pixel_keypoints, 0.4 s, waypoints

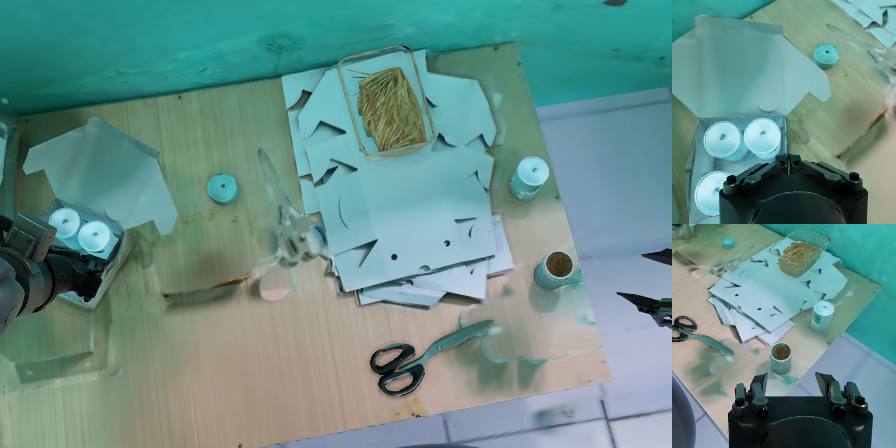R 373 64 1016, -51 -13 85, 60 -76 24, 59. L -312 53 1109, 19 -6 98, 89 44 -14, 1. Camera 1128, 0 -31 -95

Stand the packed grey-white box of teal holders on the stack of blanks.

R874608500782617500816539501 L223570488274558489264550489
